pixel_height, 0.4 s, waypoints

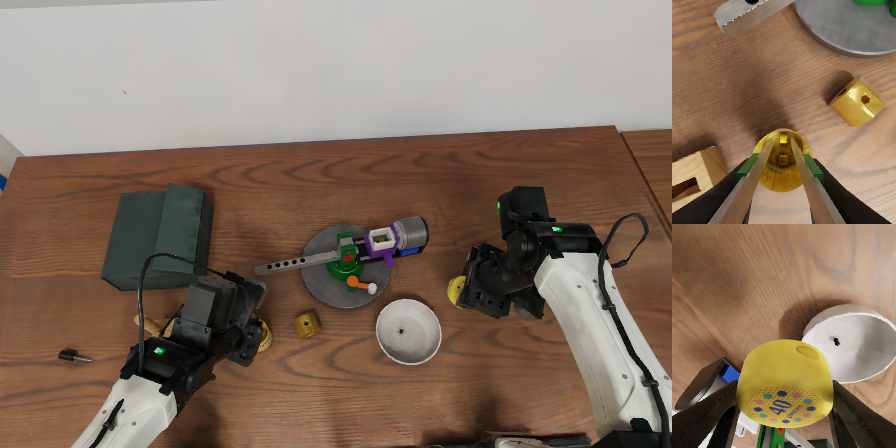R 224 658 230, -20 97 12, -35 4 -94, 53. L -161 706 184, 18 88 44, 92 0 -38, 34. Camera 819, -1 88 48, 100 1 0

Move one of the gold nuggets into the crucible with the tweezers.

R467290160500500500490 L252325096495500502498
